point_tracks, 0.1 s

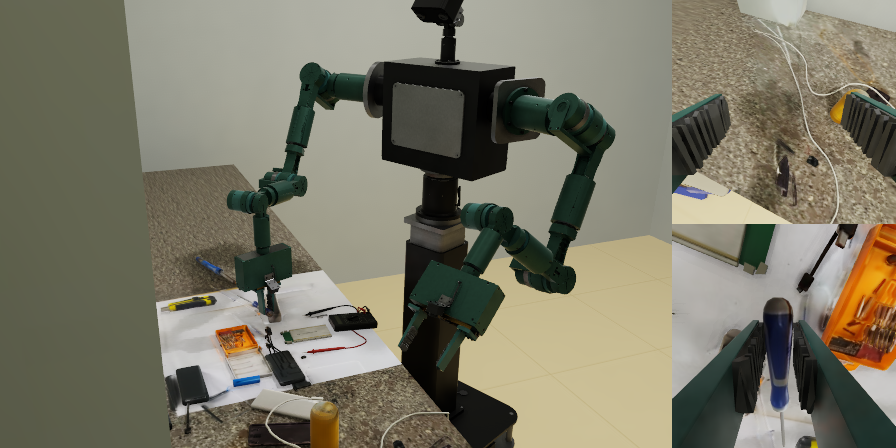R -189 227 1758, 2 94 34, -78 23 -58, 19. L 158 233 1172, -54 81 -23, -69 -26 68, 80. Base. Camera 886, 0 -94 -34
0: (264.1, 267.0, 1.717)
1: (272.5, 305.3, 1.770)
2: (260.4, 309.6, 1.747)
10: (456.0, 296.9, 1.200)
11: (402.5, 341.8, 1.206)
12: (445.6, 363.6, 1.138)
base: (0.000, 0.000, 0.000)

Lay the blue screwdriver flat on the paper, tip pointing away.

0: (263.9, 263.5, 1.714)
1: (269.4, 303.0, 1.761)
2: (263.2, 305.2, 1.749)
10: (456.1, 296.9, 1.200)
11: (402.5, 341.8, 1.206)
12: (445.6, 363.6, 1.138)
